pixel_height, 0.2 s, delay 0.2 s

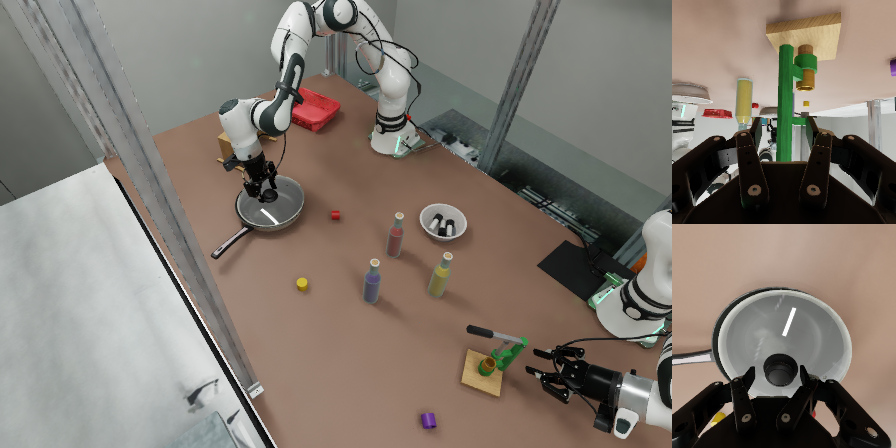R -244 1013 1004, 23 96 -13, 49 0 87, 76. L 486 952 371, -70 46 55, -60 3 -80, 51. Camera 1100, 0 76 65, 100 0 0

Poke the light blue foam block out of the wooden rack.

R266182145503494507498 L534363145500500500499
